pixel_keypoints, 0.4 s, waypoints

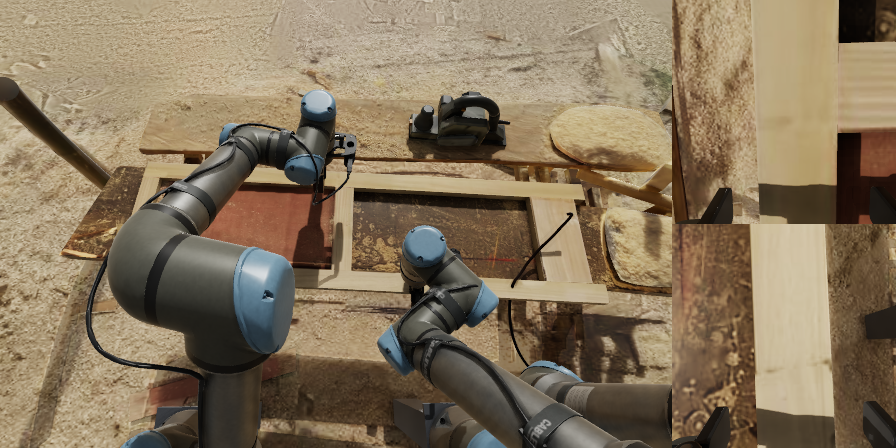R 206 154 920, 17 39 91, -6 92 -38, 88. L -42 -134 1031, 0 39 92, -6 92 -39, 87. Camera 932, 1 -38 -92

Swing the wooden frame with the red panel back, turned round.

R596575360592562381594630375 L477377377478443391481394392
